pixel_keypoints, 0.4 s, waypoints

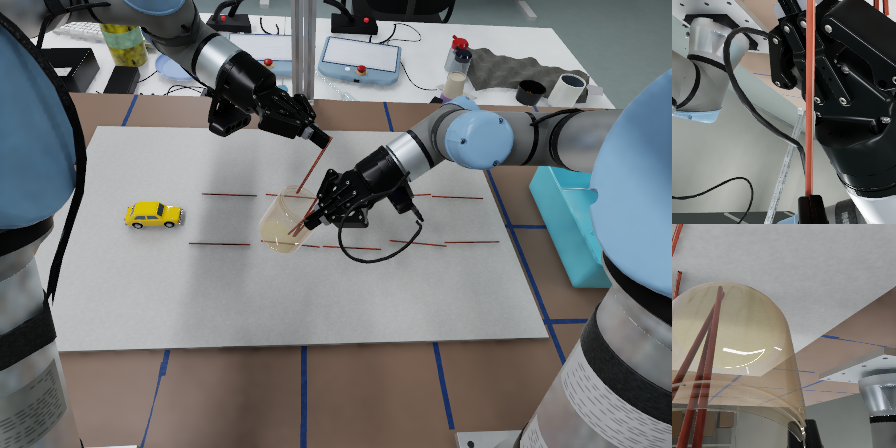R -41 -3 687, -82 57 12, 43 73 -54, 4. L -23 -131 618, 80 60 -1, 37 -48 79, 2. Camera 711, 7 -61 -79

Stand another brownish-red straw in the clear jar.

R533437500474492498478503502 L408390605468442590464449600
